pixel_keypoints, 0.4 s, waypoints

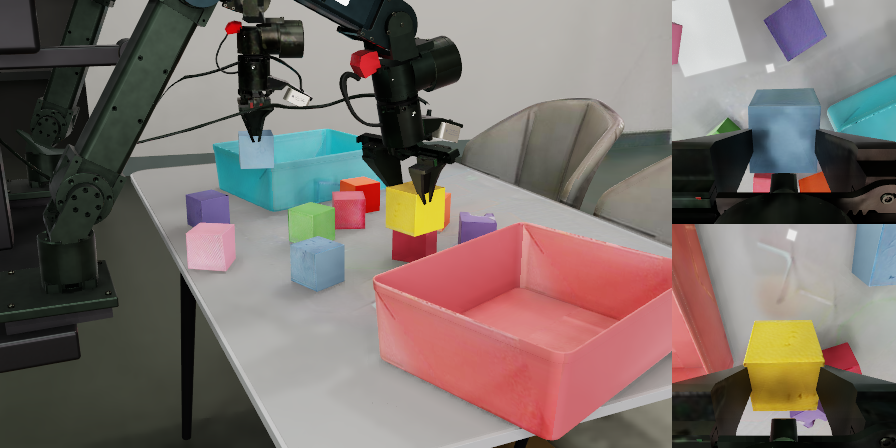R 107 -37 993, 19 88 44, -64 -23 73, 49. L -149 -160 1292, -1 95 31, -15 -31 94, 49. Camera 415, 0 -95 -31

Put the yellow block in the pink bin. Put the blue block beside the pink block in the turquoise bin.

R617323371634461396618455366 L429244583428336563431338598
